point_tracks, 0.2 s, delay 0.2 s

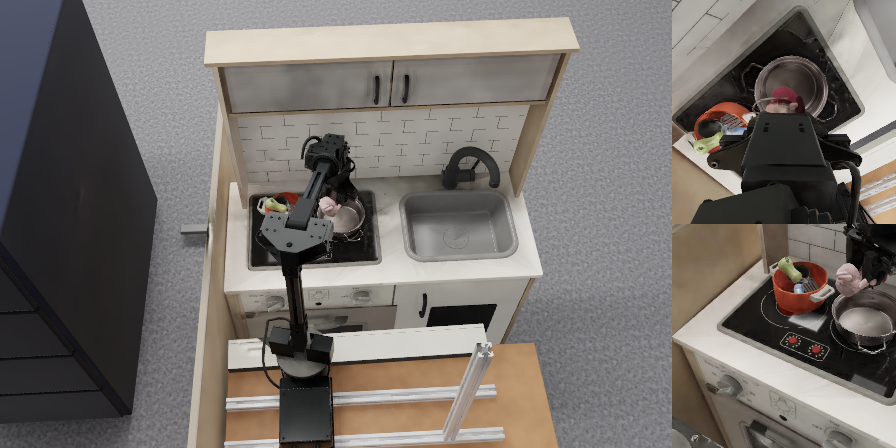R -3 -53 1343, 1 55 84, 83 47 -31, 26. Camera 1172, -1 -56 -83
0: (333.9, 159.0, 1.242)
1: (324.8, 191.7, 1.350)
2: (344.1, 202.4, 1.336)

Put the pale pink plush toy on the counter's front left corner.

0: (306.2, 171.7, 1.224)
1: (304.5, 207.5, 1.327)
2: (312.9, 212.3, 1.321)
